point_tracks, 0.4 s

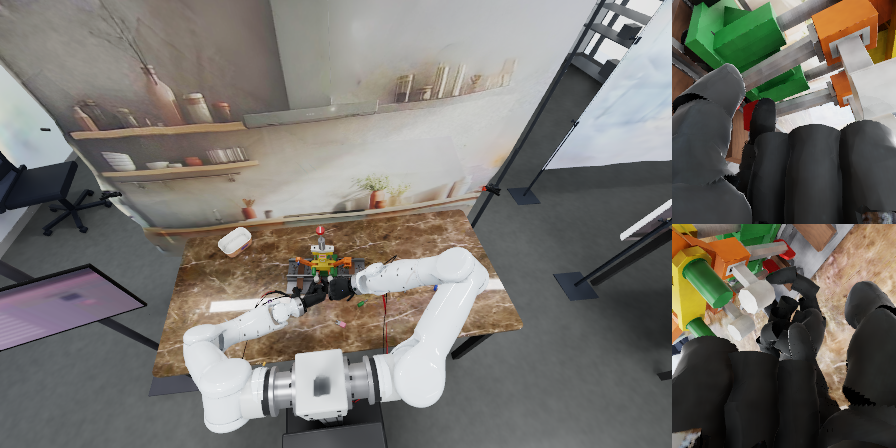R 14 274 1168, 2 52 85, 99 10 -9, 38, tips 1 -116 210, 11 -169 196, -24 -127 100, -12 -128 91, 9 -120 81. L -77 265 1281, 4 -58 81, 99 -8 -11, 19, tips -20 129 201, -11 150 191, -28 125 101, -16 123 93, 2 118 87. Camera 1262, -2 -62 -79
0: (339.0, 279.1, 1.065)
1: (332.4, 288.3, 1.170)
2: (346.2, 290.0, 1.165)
3: (0.001, -0.116, 0.210)
4: (0.011, -0.169, 0.196)
5: (-0.024, -0.127, 0.100)
6: (-0.012, -0.128, 0.091)
7: (0.009, -0.120, 0.081)
10: (316.8, 302.5, 1.183)
11: (323.6, 281.2, 1.279)
12: (315.2, 281.7, 1.283)
13: (-0.020, 0.129, 0.201)
14: (-0.011, 0.150, 0.191)
15: (-0.028, 0.125, 0.101)
16: (-0.016, 0.123, 0.093)
17: (0.002, 0.118, 0.087)

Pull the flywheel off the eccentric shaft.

0: (353.3, 281.6, 1.072)
1: (344.9, 289.0, 1.179)
2: (359.1, 291.6, 1.174)
3: (0.002, -0.116, 0.210)
4: (0.011, -0.169, 0.195)
10: (316.3, 306.4, 1.170)
11: (323.5, 284.7, 1.266)
12: (314.5, 285.2, 1.270)
13: (-0.019, 0.130, 0.201)
14: (-0.011, 0.149, 0.190)
